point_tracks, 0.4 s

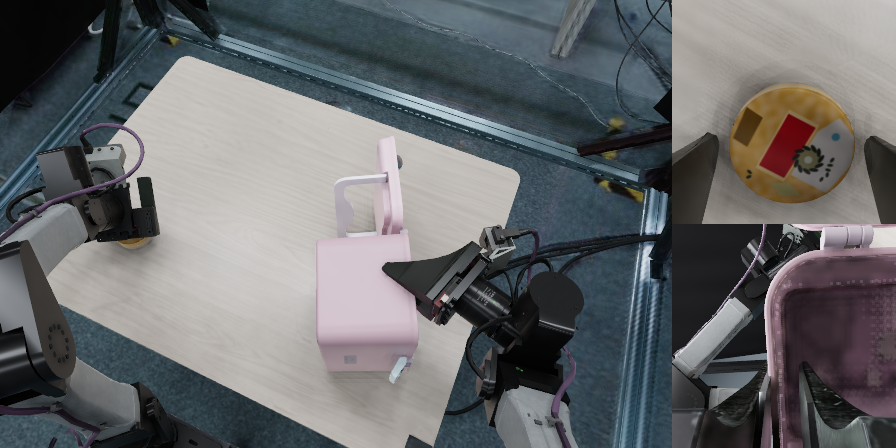R 79 62 636, -73 -56 39, 7 51 86, 14. L -375 4 873, -5 -12 99, 100 -9 4, 86. Camera 801, 0 -47 -88
0: (471.5, 329.1, 0.589)
1: (395.8, 265.2, 0.621)
2: (394.7, 276.2, 0.651)
10: (101.7, 235.6, 0.754)
11: (159.6, 223.5, 0.875)
12: (100.7, 228.8, 0.871)

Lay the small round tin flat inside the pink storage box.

0: (474.1, 322.6, 0.586)
1: (399.4, 259.1, 0.624)
2: (398.9, 265.4, 0.641)
10: (103.8, 238.4, 0.760)
11: (161.4, 225.5, 0.881)
12: (102.4, 230.7, 0.877)
